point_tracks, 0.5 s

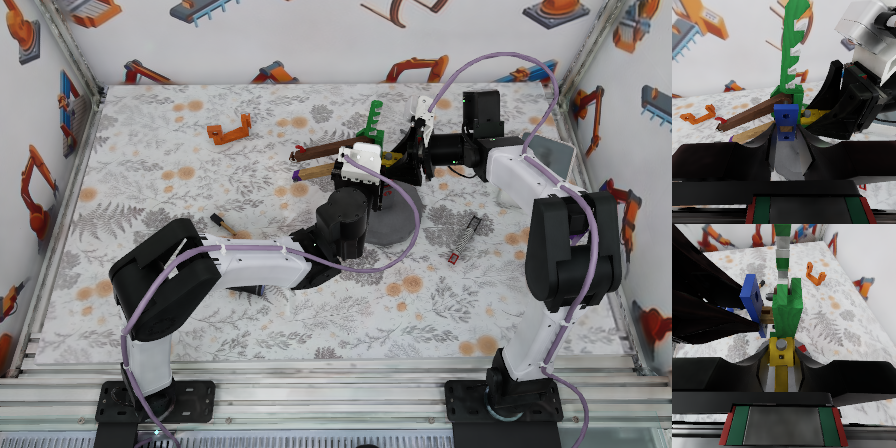R 99 -113 970, -94 -1 34, 19 -85 49, 34. L 52 -104 920, 20 -85 49, 98 16 -12, 30. Camera 948, 1 -50 -87
0: (452.3, 162.7, 0.929)
1: (386.1, 176.0, 0.957)
2: (390.0, 153.3, 0.984)
10: (352.7, 222.3, 0.861)
11: (378.4, 168.1, 0.917)
12: (351.2, 164.1, 0.923)

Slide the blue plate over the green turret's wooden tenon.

0: (452.3, 162.8, 0.929)
1: (387.4, 168.7, 0.965)
2: (388.8, 160.4, 0.975)
10: (353.3, 216.0, 0.867)
11: (370.7, 161.4, 0.925)
12: (359.8, 159.8, 0.928)
